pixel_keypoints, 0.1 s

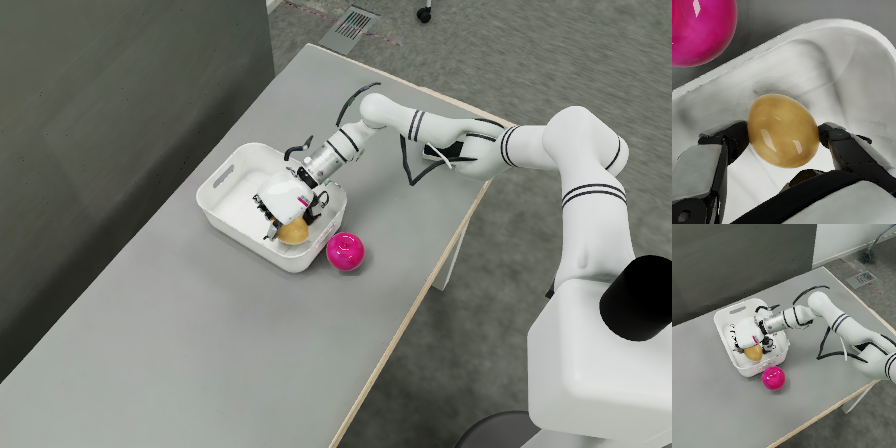R -98 7 1289, -16 43 89, -85 39 -35, 64, tips 36 28 149, 36 117 157, 9 70 85, -9 71 80, -29 73 76. Camera 1143, 0 -53 -85

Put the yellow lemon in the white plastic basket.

R459466501475492504432521498t501496500i501503500
